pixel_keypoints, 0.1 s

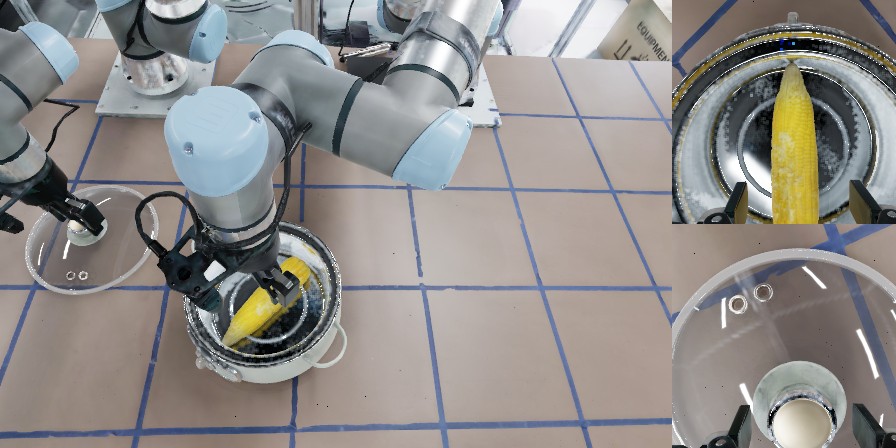R -470 -2 714, -6 49 87, -93 -35 13, 67. L -111 83 565, -6 50 87, -76 -59 28, 71. Camera 707, 6 -50 -87

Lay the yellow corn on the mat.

R201432472263504475220477477 L419565621409584597447635603
